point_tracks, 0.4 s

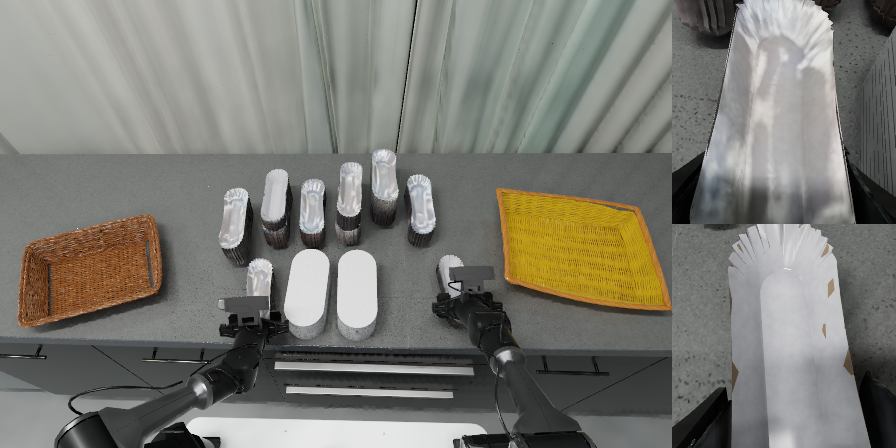R 278 170 1009, 1 -7 100, 100 -3 -1, 64. L -172 195 992, -2 -33 94, 100 -6 1, 58. Camera 986, -2 -56 -83
0: (473.4, 312.5, 0.889)
1: (439.1, 298.6, 1.009)
2: (475.9, 297.7, 1.008)
10: (251.0, 341.4, 0.879)
11: (276.7, 309.5, 0.992)
12: (242.1, 311.4, 0.992)

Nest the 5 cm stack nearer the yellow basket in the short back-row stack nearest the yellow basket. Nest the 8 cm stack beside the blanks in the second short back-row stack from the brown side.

0: (474.8, 293.3, 0.863)
1: (444.0, 278.3, 0.982)
2: (473.3, 277.7, 0.981)
10: (253.7, 323.2, 0.842)
11: (278.4, 290.6, 0.953)
12: (248.5, 292.6, 0.955)
